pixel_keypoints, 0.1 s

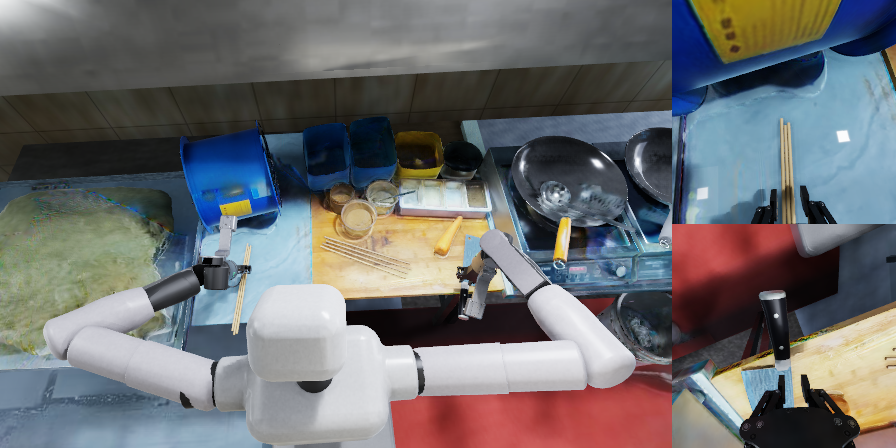R 389 169 1201, 0 39 92, -94 -31 13, 19. L -298 141 1264, 4 9 100, 100 2 -4, 29. Camera 1193, -2 -50 -87

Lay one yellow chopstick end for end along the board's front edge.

R637565503625580506616573504 L395568500413567500399566500
